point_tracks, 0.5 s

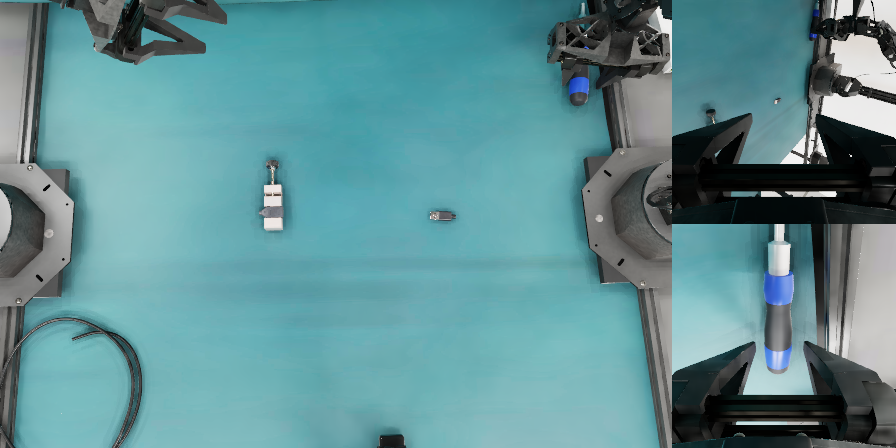R 373 -218 820, 0 27 96, 99 12 -4, 46. L -150 -218 608, 83 8 55, 55 -19 -81, 63. Camera 784, 0 -20 -98
0: (623.4, 30.4, 0.705)
1: (561.0, 76.9, 0.822)
2: (605.3, 81.7, 0.819)
10: (85.7, -5.0, 0.542)
11: (216.1, 9.9, 0.574)
12: (189.5, 45.8, 0.641)

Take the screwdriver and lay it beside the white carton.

0: (656.1, -6.5, 0.631)
1: (581.7, 49.2, 0.748)
2: (631.0, 54.6, 0.746)
10: (85.6, -5.1, 0.542)
11: (216.2, 9.8, 0.574)
12: (189.4, 45.8, 0.642)
